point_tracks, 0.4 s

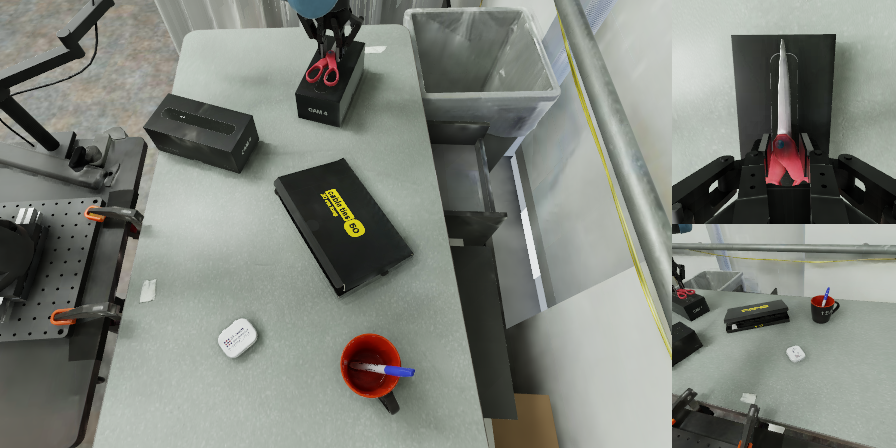R -10 -372 793, 1 45 89, 95 27 -15, 25. Camera 659, -1 -45 -89
0: (329.9, -6.2, 0.686)
1: (321.3, 47.9, 0.797)
2: (341.4, 52.2, 0.790)

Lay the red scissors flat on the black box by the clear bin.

0: (330.3, 2.9, 0.701)
1: (324.8, 55.5, 0.810)
2: (337.9, 58.5, 0.806)
